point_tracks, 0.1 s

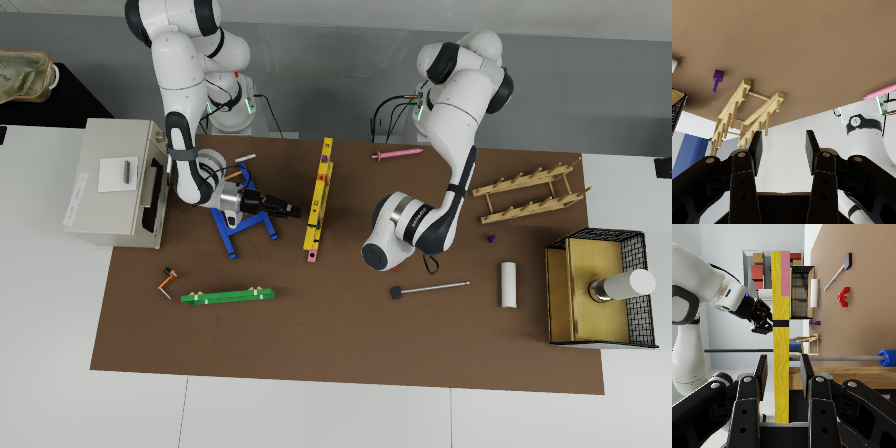R -114 -33 1319, 97 23 -6, -1 27 96, 34. L 274 -11 1287, 54 -25 80, -69 -67 26, 43. Camera 1449, 0 -27 -96
0: (257.6, 203.2, 1.326)
1: (296.3, 209.8, 1.293)
2: (297.7, 215.2, 1.345)
10: (415.2, 231.0, 1.190)
11: (423.7, 212.6, 1.295)
12: (440.3, 227.5, 1.279)

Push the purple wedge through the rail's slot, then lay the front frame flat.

0: (257.6, 203.6, 1.325)
1: (296.4, 210.0, 1.292)
2: (297.9, 215.5, 1.344)
10: (425.2, 237.8, 1.206)
11: (437.6, 218.3, 1.304)
12: (452.8, 234.4, 1.286)
